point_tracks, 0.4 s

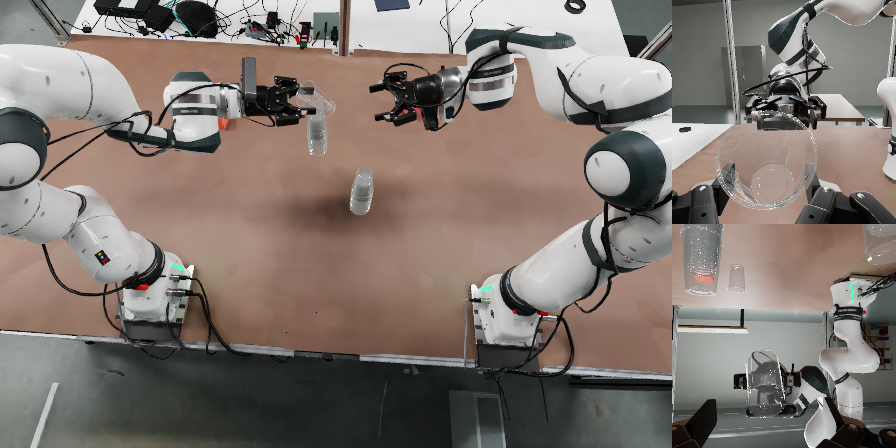R 93 -315 959, -98 18 13, 12 92 -37, 90. L -62 -321 954, 99 -4 13, 9 93 -35, 62. Camera 1124, 1 -39 -92
0: (417.3, 93.6, 0.943)
1: (368.2, 87.5, 0.979)
2: (374.6, 120.9, 0.939)
10: (265.7, 101.1, 0.938)
11: (313.5, 114.2, 0.939)
12: (311.4, 88.4, 0.968)

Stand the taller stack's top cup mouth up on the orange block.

0: (428.1, 94.3, 0.938)
1: (377.9, 88.4, 0.970)
2: (386.4, 124.0, 0.937)
10: (249.0, 93.0, 0.964)
11: (293.8, 112.1, 0.972)
12: (295.2, 87.3, 1.001)
